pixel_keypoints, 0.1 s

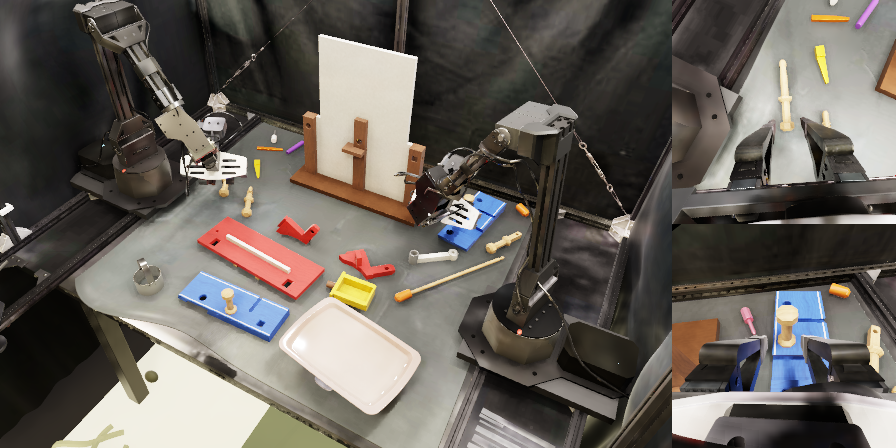R 283 -41 1209, 54 -9 84, 78 43 -46, 32. L -282 -106 1307, -1 18 98, 100 0 1, 33. Camera 855, 0 -74 -68

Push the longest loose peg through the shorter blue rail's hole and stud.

R603478500612465501634481499 L376415504397436503378436503
